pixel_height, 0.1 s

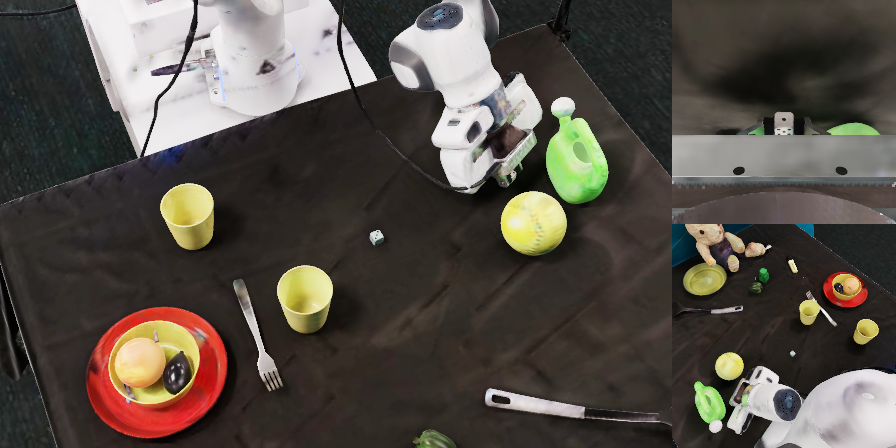R 268 1096 812, 44 82 -37, 63 1 78, 15. Camera 1126, 0 84 55, 100 0 0

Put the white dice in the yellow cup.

R496149064502501501494
